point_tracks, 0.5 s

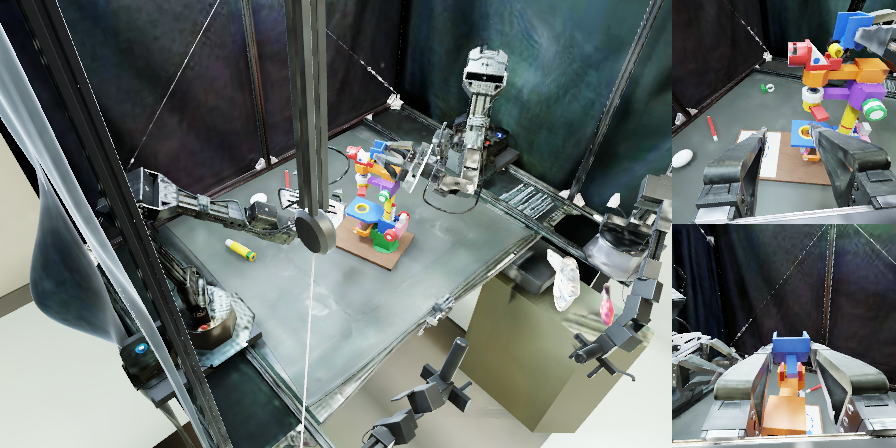R 108 -174 1167, -89 -44 6, 37 -66 66, 35. L -17 -83 1178, 37 -48 79, 92 26 -28, 44. Camera 1017, 0 -71 -71
0: (426.7, 173.2, 1.160)
1: (377.6, 157.8, 1.149)
2: (384.8, 144.8, 1.185)
10: (307.9, 212.7, 1.083)
11: (341.2, 192.8, 1.169)
12: (316.6, 186.4, 1.187)

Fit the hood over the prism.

0: (425.9, 172.1, 1.154)
1: (378.9, 152.3, 1.158)
2: (381.8, 147.4, 1.170)
10: (307.8, 212.8, 1.083)
11: (341.3, 193.0, 1.169)
12: (316.4, 186.4, 1.187)
